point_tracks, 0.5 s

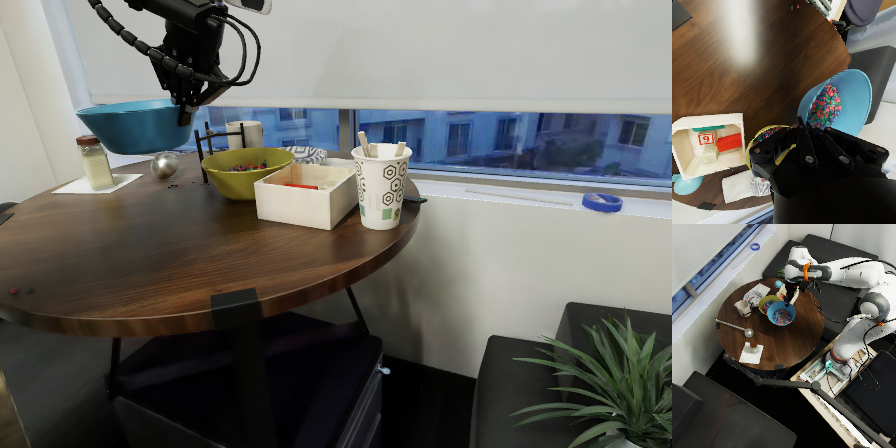R -231 -161 574, -33 80 50, -88 -46 14, 4. Camera 253, -3 -91 -42
0: (194.2, 33.4, 0.514)
1: (189.3, 120.3, 0.572)
2: (176.2, 113.6, 0.576)

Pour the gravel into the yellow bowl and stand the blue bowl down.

0: (250.4, 16.6, 0.530)
1: (248.5, 105.0, 0.585)
2: (237.0, 101.5, 0.589)
